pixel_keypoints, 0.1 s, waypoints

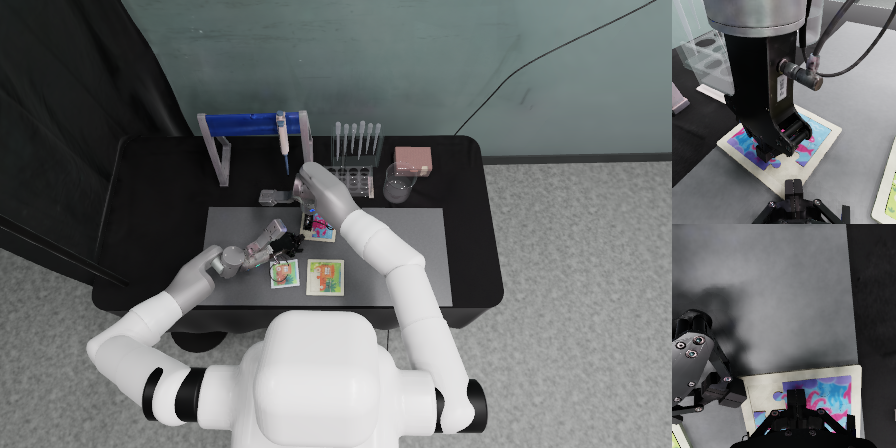R -83 -2 1266, -8 36 93, 18 -91 37, 0. L -109 43 1244, 73 -28 63, 56 77 -30, 0. Camera 1186, 1 -38 -93

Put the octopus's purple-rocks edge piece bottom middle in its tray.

R482477486480507485482494488 L433540500467525500463517500
